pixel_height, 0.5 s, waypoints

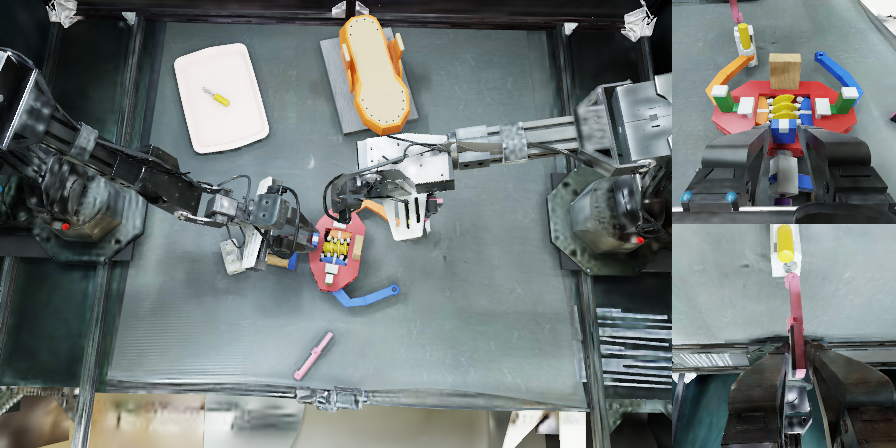R 160 789 262, 48 88 3, -5 -1 100, 9. L -35 872 226, 85 51 -14, -16 0 -99, 21. Camera 937, 1 96 28, 100 -1 0

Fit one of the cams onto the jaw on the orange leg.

R431207134500500499491 L312239065500500500479
